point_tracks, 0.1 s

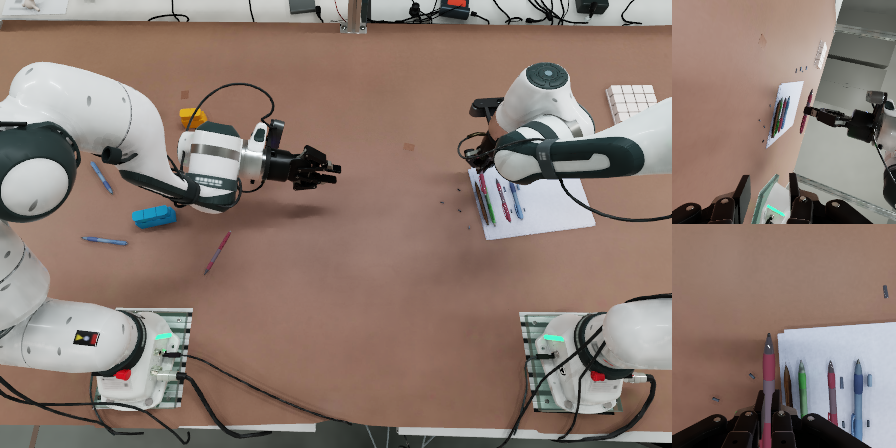R 374 -143 1033, 1 33 94, 100 -6 1, 9. L -4 -121 981, 95 12 27, 29 -55 -78, 36. Camera 1038, 0 -32 -95
0: (498.5, 144.5, 0.920)
1: (475.6, 168.8, 1.033)
2: (486.9, 168.2, 1.033)
10: (285.7, 166.6, 0.949)
11: (337.6, 166.9, 0.960)
12: (331.0, 181.6, 1.003)

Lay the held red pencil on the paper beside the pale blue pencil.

0: (518.3, 150.7, 0.923)
1: (494.0, 173.8, 1.036)
2: (501.9, 173.3, 1.037)
10: (261.4, 168.1, 0.920)
11: (314.3, 170.2, 0.948)
12: (306.0, 185.9, 0.987)
